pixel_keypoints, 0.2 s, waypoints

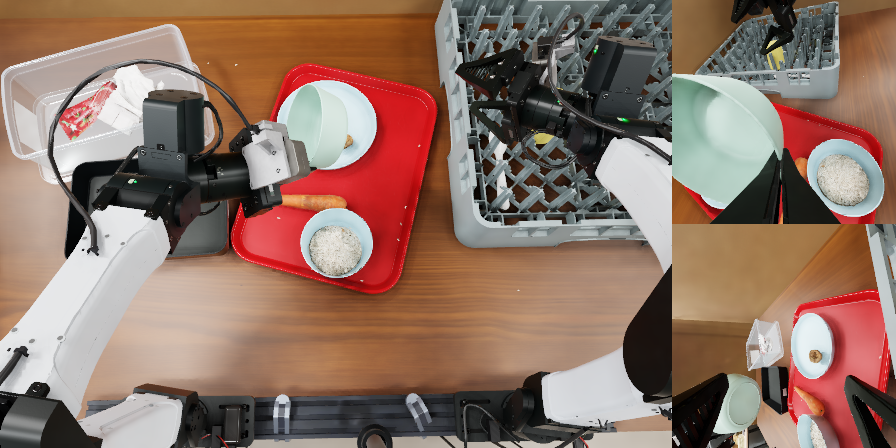R 198 -194 674, -74 -40 55, 44 34 83, 91. L -41 -75 626, 83 -15 54, 23 97 -8, 3. Camera 789, 0 -30 -95

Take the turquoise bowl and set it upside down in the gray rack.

R705336514619263464618337487 L393433533483432499480412503
